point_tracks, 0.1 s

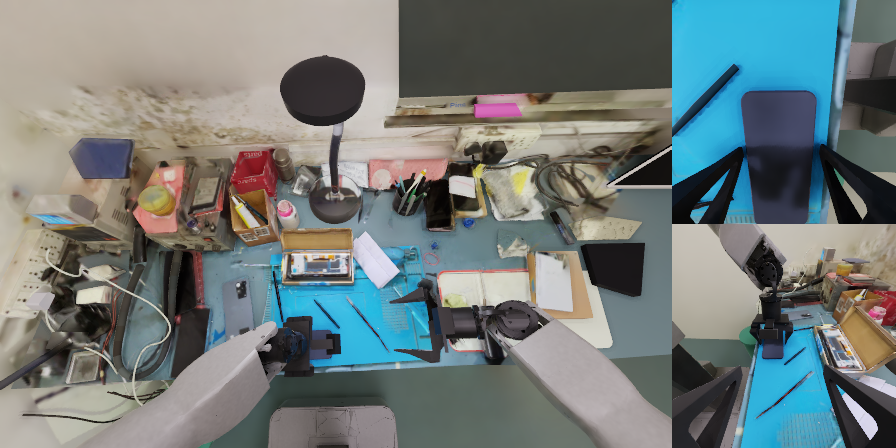R 128 210 552, -94 16 30, -2 -91 41, 89. L -75 314 690, 20 41 89, 4 90 -42, 84. Base. Head 0 63. Camera 774, -3 -41 -91
0: (460.3, 322.6, 0.517)
1: (400.9, 354.7, 0.530)
2: (394.7, 298.2, 0.575)
10: (290.6, 345.3, 0.583)
11: (306.7, 368.3, 0.668)
12: (307.1, 324.1, 0.712)
base: (0.000, 0.000, 0.000)
head: (0.000, 1.102)

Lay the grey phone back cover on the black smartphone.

0: (460.4, 322.5, 0.516)
1: (400.9, 354.8, 0.530)
2: (394.7, 297.9, 0.575)
10: (291.6, 345.3, 0.583)
11: (307.6, 368.7, 0.667)
12: (308.0, 323.8, 0.712)
